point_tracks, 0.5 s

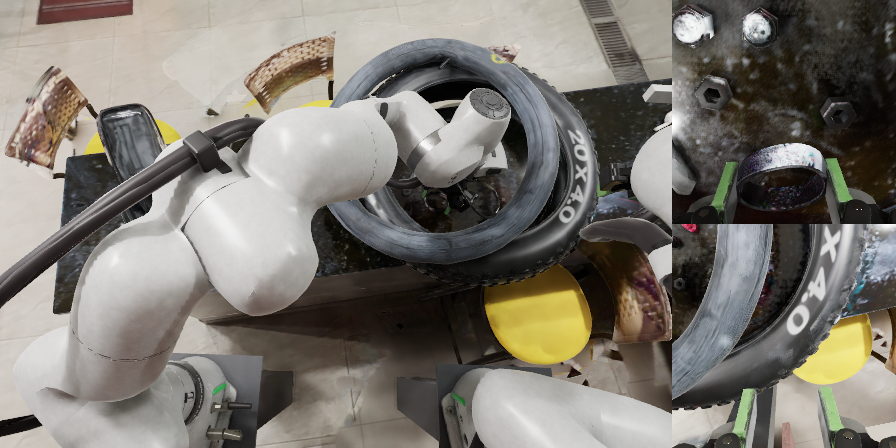R 466 -57 661, 2 17 99, 100 4 -3, 44. L 239 -54 946, -1 40 92, 76 60 -25, 59. Camera 907, -1 -33 -94
0: (678.7, 167.0, 0.543)
1: (599.1, 188.7, 0.662)
2: (639.0, 190.1, 0.660)
10: (451.7, 175.2, 0.836)
11: (451.5, 211.1, 0.937)
12: (424.0, 191.5, 0.956)

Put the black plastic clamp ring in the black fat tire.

0: (678.7, 166.9, 0.543)
1: (599.2, 188.6, 0.662)
2: (638.9, 190.0, 0.660)
10: (451.7, 174.5, 0.845)
11: (443.1, 204.5, 0.951)
12: (430.2, 194.6, 0.960)
